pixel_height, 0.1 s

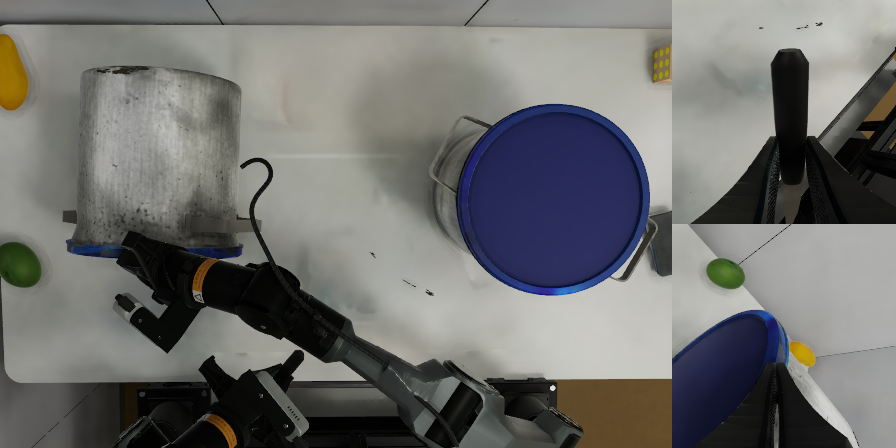R -256 830 -112, -86 50 13, -34 -75 57, 0. L -66 879 -286, 50 83 25, 71 -23 -66, 17. Camera 1097, 2 100 -8, 100 -2 0

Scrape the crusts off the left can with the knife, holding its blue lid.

R131260260499500497500 L251395299504476476483
